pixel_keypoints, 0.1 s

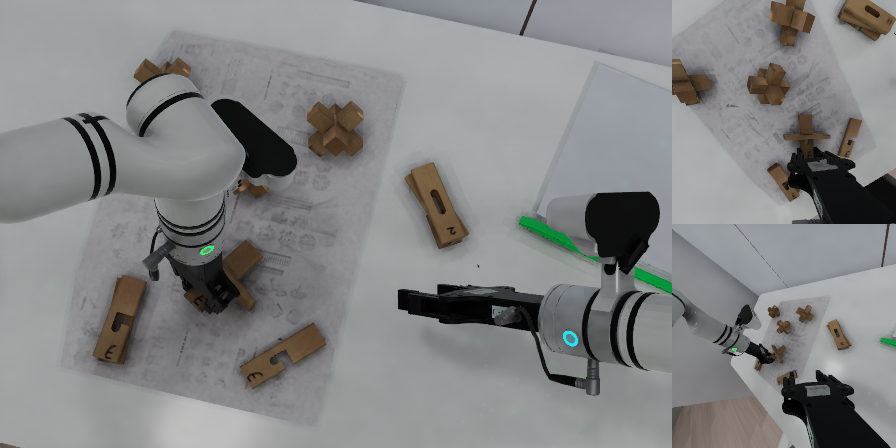R 89 69 819, -66 -4 75, 76 -4 65, 46. L -142 72 933, -10 43 90, 73 65 -23, 27. Camera 949, 0 -29 -96

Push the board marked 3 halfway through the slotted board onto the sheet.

R695608509571596520627580515 L363532500386628499348573502
